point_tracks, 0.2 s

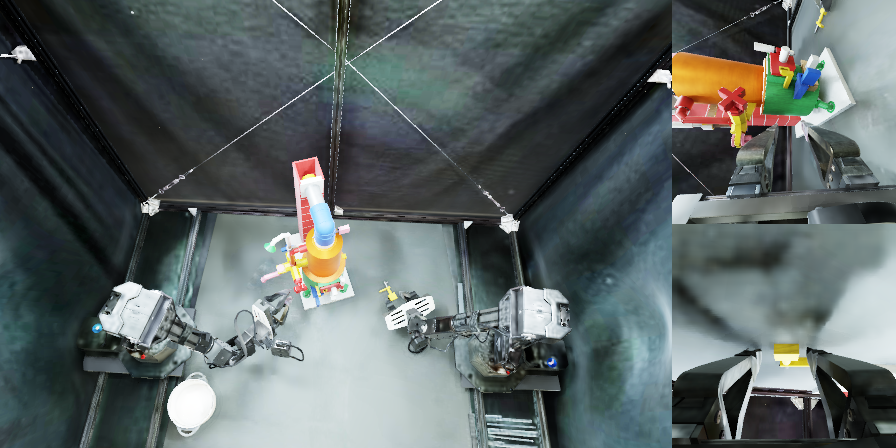R 177 223 1252, -29 -19 94, -91 36 -21, 39. L -130 197 1137, 65 -56 51, 2 68 73, 32. Camera 1226, 4 -44 -90
0: (413.1, 313.4, 1.139)
1: (403.2, 294.1, 1.258)
2: (386.0, 301.8, 1.245)
10: (255.8, 325.9, 1.076)
11: (289.6, 301.0, 1.156)
12: (287.6, 290.4, 1.118)

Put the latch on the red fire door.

0: (413.7, 313.4, 1.139)
1: (404.1, 294.1, 1.258)
2: (386.8, 302.0, 1.246)
10: (255.9, 325.9, 1.076)
11: (289.6, 301.1, 1.156)
12: (287.6, 290.4, 1.118)
